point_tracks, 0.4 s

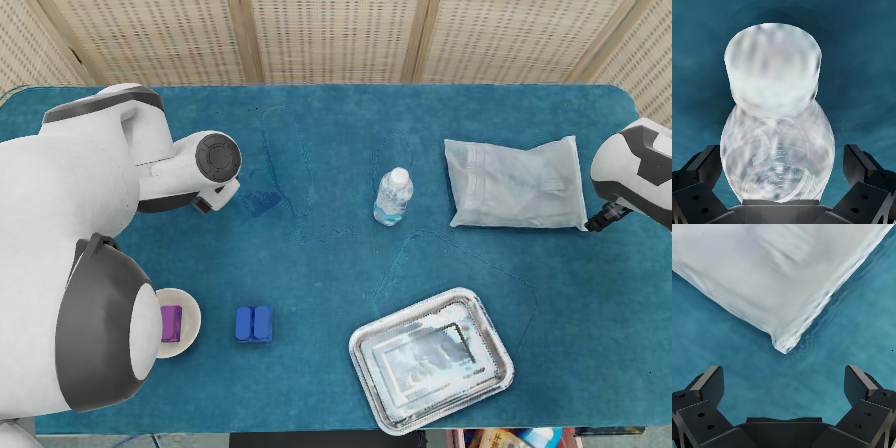R 490 -20 854, -1 35 93, 81 -55 22, 85. L -329 -110 949, -50 -5 86, -59 75 -30, 85. Camera 877, 1 -36 -93
0: (650.0, 184.2, 0.742)
1: (588.0, 229.1, 0.843)
2: (627.8, 197.5, 0.866)
10: (185.3, 165.7, 0.846)
11: (153.2, 187.9, 0.934)
12: (189.4, 150.3, 0.964)

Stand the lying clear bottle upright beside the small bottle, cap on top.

0: (649.8, 184.3, 0.742)
1: (587.8, 229.4, 0.843)
2: (627.6, 197.9, 0.866)
10: (185.0, 164.2, 0.844)
11: (152.8, 186.3, 0.932)
12: (188.9, 148.6, 0.963)
